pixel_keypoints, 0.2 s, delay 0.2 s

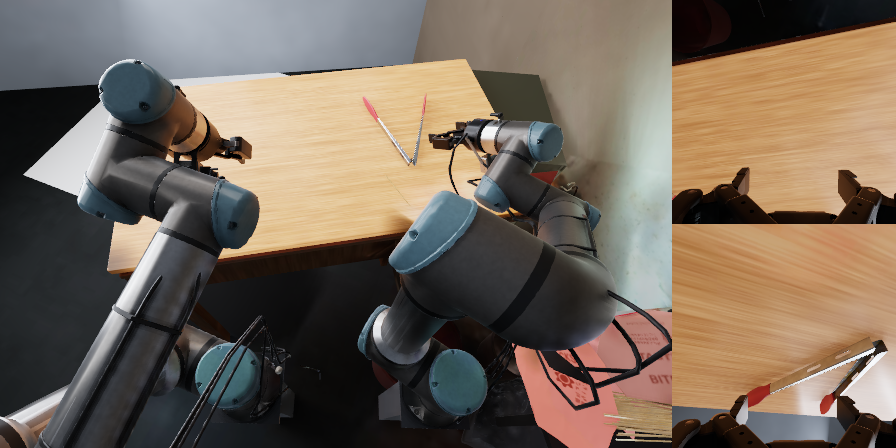R 290 -249 974, -40 -29 87, -87 42 -26, 87. L -235 -134 736, 1 8 100, -100 -2 2, 87. Camera 783, 2 -50 -87

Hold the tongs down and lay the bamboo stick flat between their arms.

R639368500622353500590373500 L447343600434394579481379580
